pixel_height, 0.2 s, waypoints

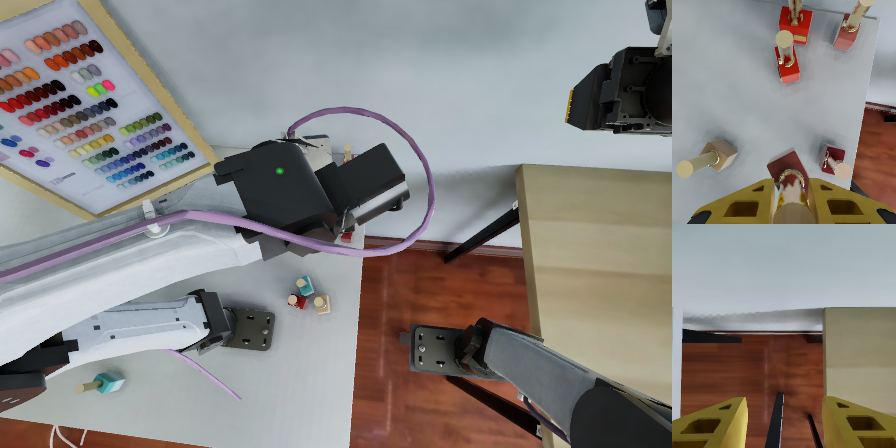R 278 295 226, 3 88 48, 100 1 -9, 34. L -57 441 179, -9 88 47, 99 5 10, 13. Camera 606, -5 95 31, 100 6 0

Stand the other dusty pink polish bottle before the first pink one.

R602109311501499499501 L331170156503498496487
